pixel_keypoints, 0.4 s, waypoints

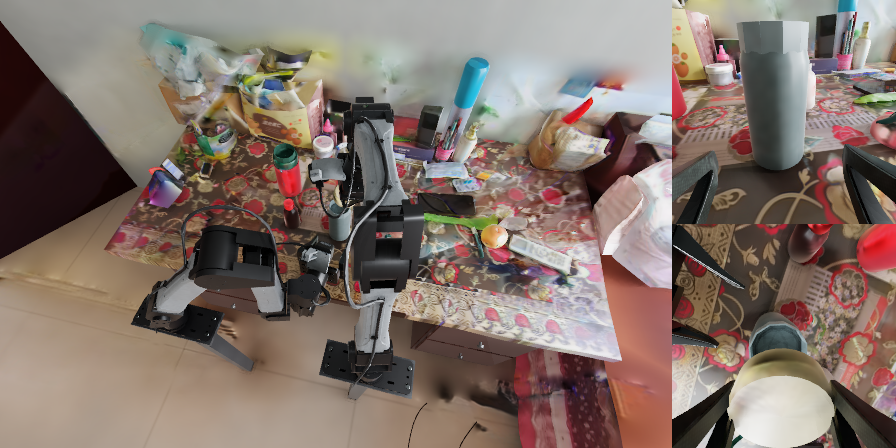R 21 -75 775, -23 45 87, -12 -90 43, 61. L -15 56 850, 35 -76 55, 94 28 -21, 84. Camera 809, 0 -53 -85

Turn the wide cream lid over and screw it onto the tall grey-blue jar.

R522405523518464529515445509 L483583521516532524477517514
